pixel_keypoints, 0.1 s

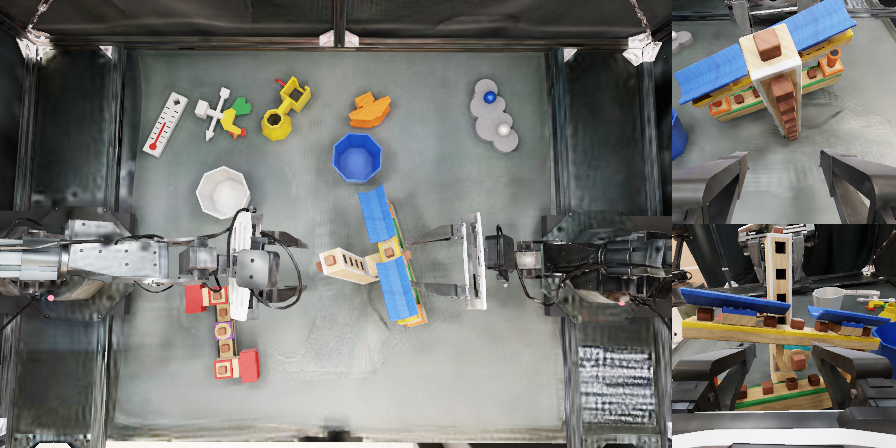R 125 63 736, -99 4 17, -1 -98 21, 55. L -54 66 706, 80 9 59, -3 99 -10, 54. Camera 864, 1 -10 -100

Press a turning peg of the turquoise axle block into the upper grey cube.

R651555498576596495574522497 L393557496464600497466524498
